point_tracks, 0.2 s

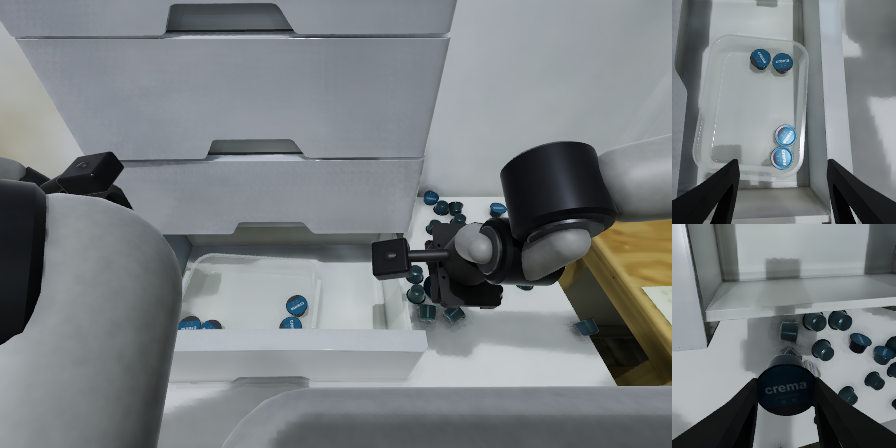R 144 87 465, -7 47 88, 1 -88 48, 35. L -260 36 424, 61 55 57, 0 72 -69, 56. Base. Camera 589, 0 -70 -72
0: (476.8, 251.7, 0.360)
1: (441.3, 305.4, 0.452)
2: (436.0, 267.7, 0.478)
10: (24.9, 196.0, 0.355)
11: (119.1, 276.9, 0.397)
12: (144.5, 230.1, 0.450)
base: (0.000, 0.000, 0.000)

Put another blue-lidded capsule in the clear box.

0: (452.8, 243.5, 0.360)
1: (422.4, 295.9, 0.455)
2: (418.7, 260.2, 0.479)
10: (24.8, 196.0, 0.355)
11: (119.2, 276.8, 0.397)
12: (144.5, 230.1, 0.450)
